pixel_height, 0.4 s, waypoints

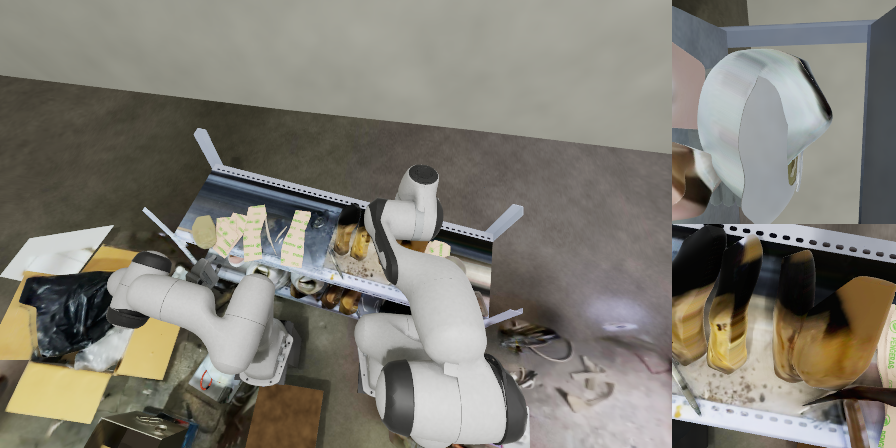R 220 864 445, 1 100 2, 100 -1 -8, 77. L -528 1354 501, 45 11 89, 5 -99 10, 78. Camera 1527, 2 89 46, 100 -2 0

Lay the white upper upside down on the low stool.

L229249160511500494500
